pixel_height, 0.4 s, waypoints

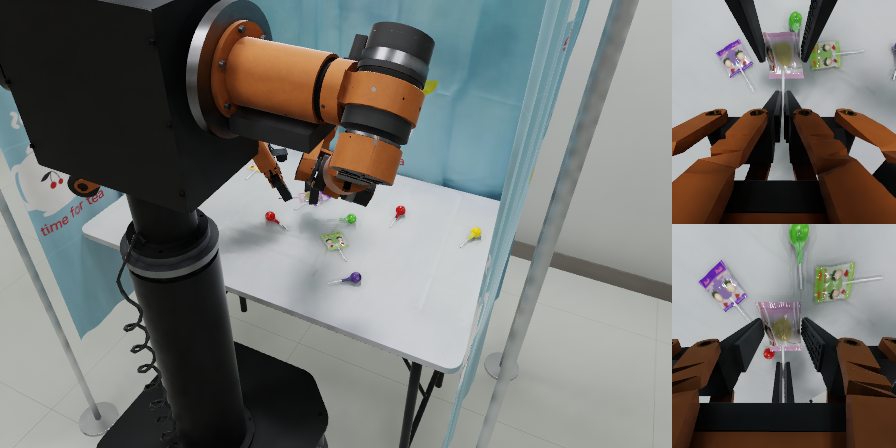R -52 809 1128, -11 99 -3, 24 0 -97, 44. L -114 800 1113, 36 93 9, 24 1 -97, 3. Camera 902, 1 63 78, 100 -1 0

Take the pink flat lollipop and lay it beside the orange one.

R311194093500500500516 L286194102500500500497
